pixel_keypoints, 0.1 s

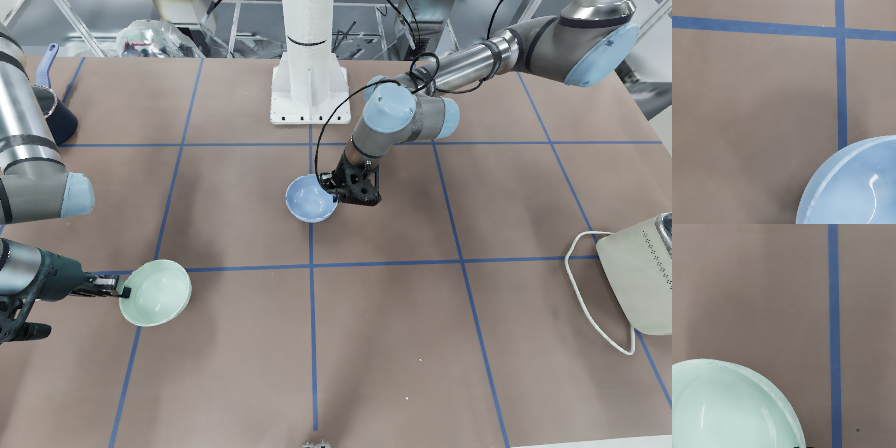R -433 139 573, 19 40 90, -98 11 16, 3. L 2 -69 728, -29 41 86, -96 -9 -28, 3. Camera 708, 5 -42 -91

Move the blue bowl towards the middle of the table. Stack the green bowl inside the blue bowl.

R226582500292601501285603499 L515423513497461512502462509
